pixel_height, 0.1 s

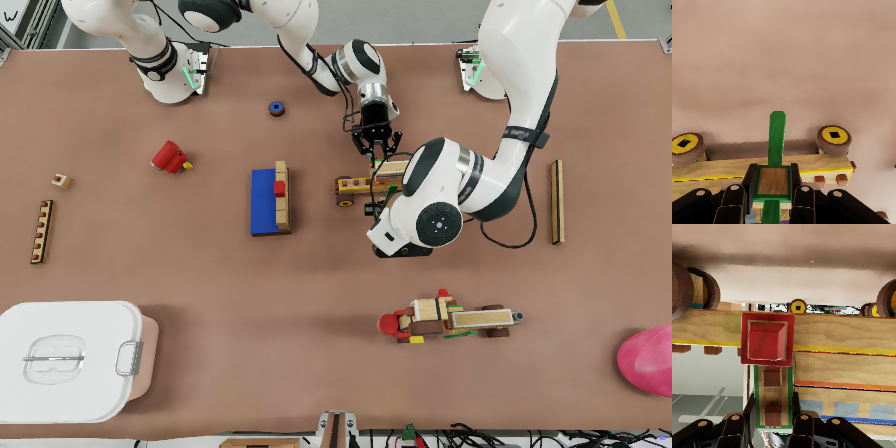R 99 810 475, 5 1 -100, 100 6 5, 32. L 107 796 346, -10 88 47, -99 -9 -6, 31. Camera 933, -2 94 35, 100 2 0

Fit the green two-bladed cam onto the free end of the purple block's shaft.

R380163123500500500468 L385206125503501495469
